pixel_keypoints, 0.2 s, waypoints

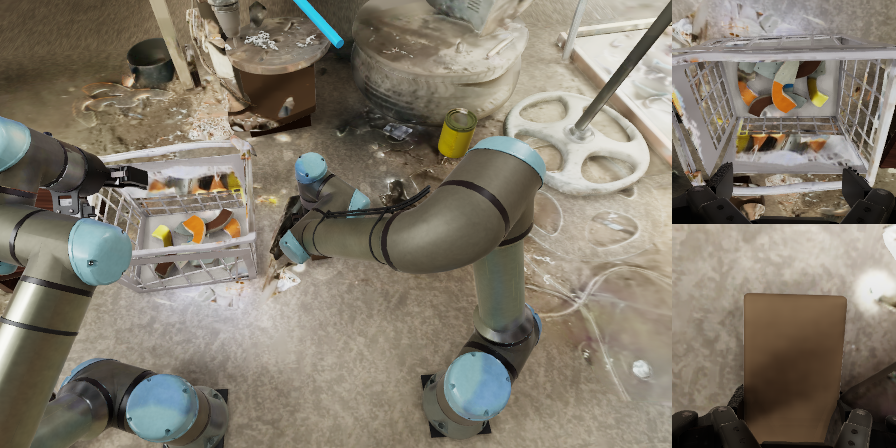R -51 18 1186, 1 48 88, -98 16 -7, 69. L -424 -75 782, -1 7 100, -100 7 -2, 88. Camera 1027, -3 -55 -83

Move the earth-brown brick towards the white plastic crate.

R481479501501505502465513500
